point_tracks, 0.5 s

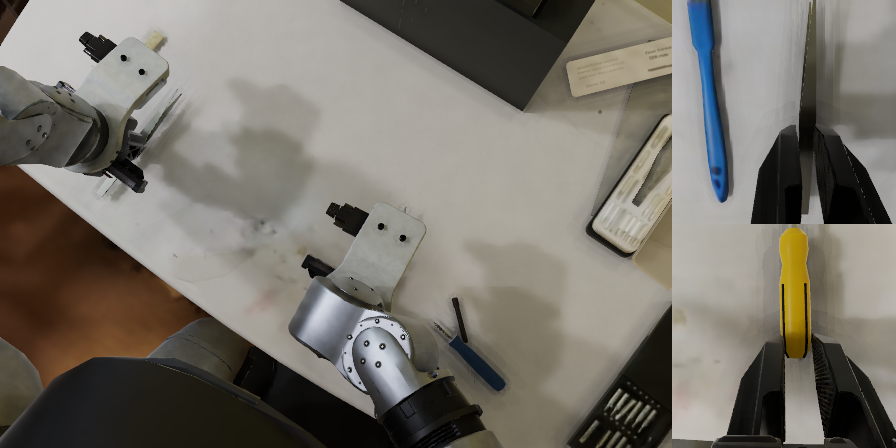R 24 66 822, 14 -3 99, 88 47 -11, 13. L -190 -78 850, 17 -1 98, 80 58 -14, 8. Camera 845, 0 -18 -98
0: (346.0, 311.4, 0.704)
1: (346.6, 286.6, 0.824)
2: (378.2, 303.7, 0.821)
10: (78.9, 129.3, 0.732)
11: (147.6, 149.9, 0.848)
12: (125.3, 133.3, 0.852)

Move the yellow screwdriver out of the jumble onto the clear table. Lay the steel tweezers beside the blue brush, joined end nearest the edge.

0: (339.6, 312.4, 0.710)
1: (345.8, 290.2, 0.830)
2: (364.9, 300.2, 0.828)
10: (74.6, 129.6, 0.739)
11: (138.2, 146.7, 0.856)
12: (122.0, 134.8, 0.859)
